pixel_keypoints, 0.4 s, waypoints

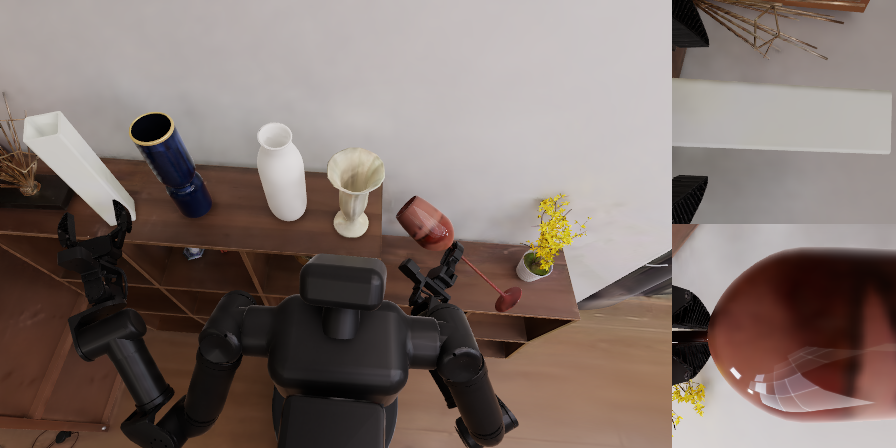R 390 73 1211, 53 -69 48, 36 -33 -87, 10. L -612 -51 942, -33 -89 31, 95 -30 14, 105. Camera 1358, 1 -49 -87

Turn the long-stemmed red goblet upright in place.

R613566504624523497630524508 L264534500284459500232480500
